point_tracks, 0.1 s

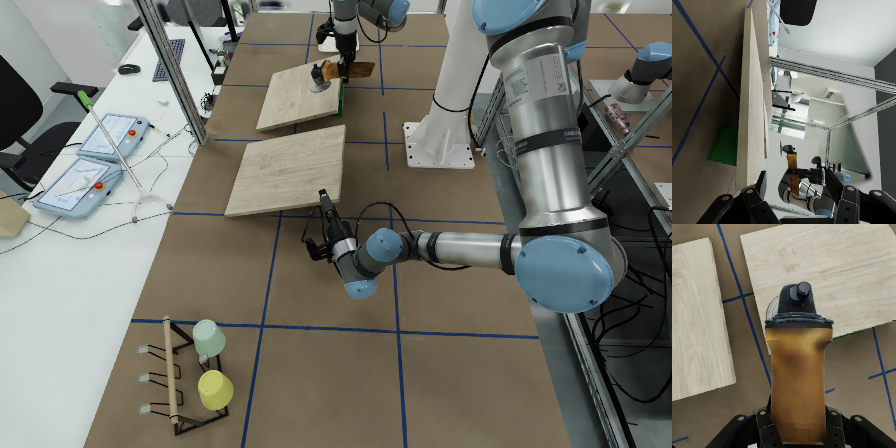R 45 -558 1293, 8 54 84, 33 -81 49, 54. L -31 -77 1034, -31 -78 55, -24 -49 -84, 75. Camera 1000, -1 -57 -82
0: (346.2, 45.2, 1.193)
1: (344.7, 82.3, 1.275)
2: (351.0, 70.6, 1.311)
10: (338.1, 229.7, 0.968)
11: (321.3, 189.5, 0.994)
12: (329.6, 206.9, 1.073)

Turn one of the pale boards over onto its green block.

0: (343.1, 45.8, 1.198)
1: (344.3, 79.7, 1.288)
2: (346.3, 74.3, 1.306)
10: (335.3, 234.2, 0.977)
11: (319.6, 194.9, 1.012)
12: (328.5, 213.5, 1.088)
